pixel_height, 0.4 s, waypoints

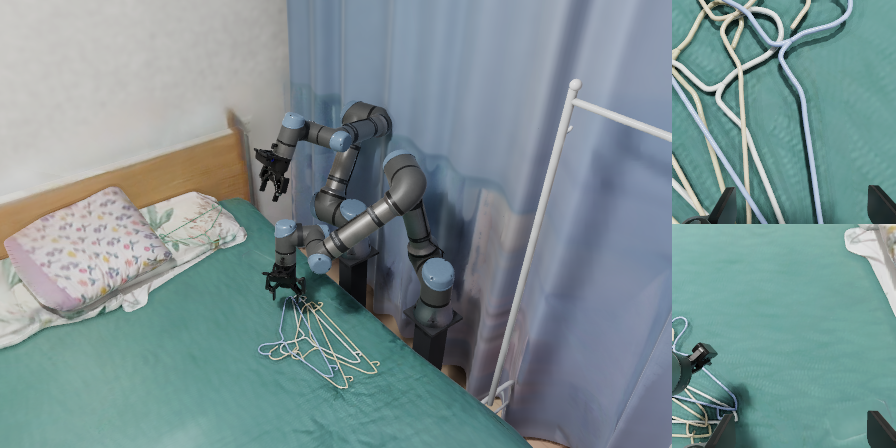R -256 1185 1830, -35 90 -27, -60 1 80, 88. L -187 1502 1598, -3 98 -18, -98 0 18, 88. Camera 1598, 0 58 81, 100 0 0

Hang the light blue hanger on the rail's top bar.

L286300073498497500500
